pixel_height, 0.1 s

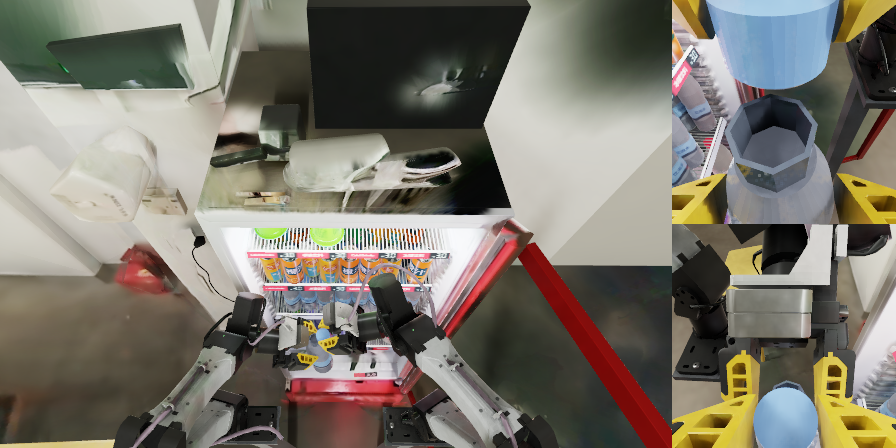R -34 792 255, -91 41 -3, -4 -1 100, 29. L -63 869 255, 92 40 3, 3 0 -100, 51. Camera 1448, -1 82 57, 100 1 0

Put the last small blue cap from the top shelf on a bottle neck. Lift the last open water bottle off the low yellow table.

R320334655500500499471 L313345580500500500460
